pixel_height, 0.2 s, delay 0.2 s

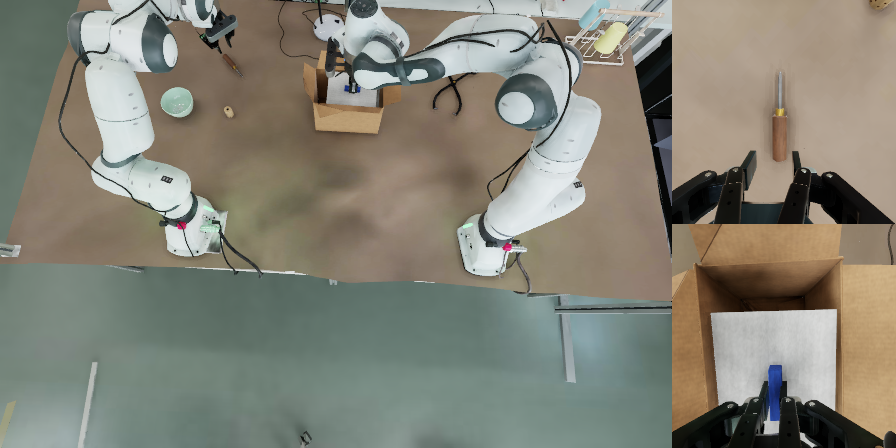R 64 1024 764, -3 100 8, 8 -8 99, 15. L -433 1115 1016, 0 100 0, -77 0 -64, 42. Camera 1201, 1 97 26, 100 -1 0

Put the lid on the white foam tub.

R354088177501500500486 L224047086500500500499
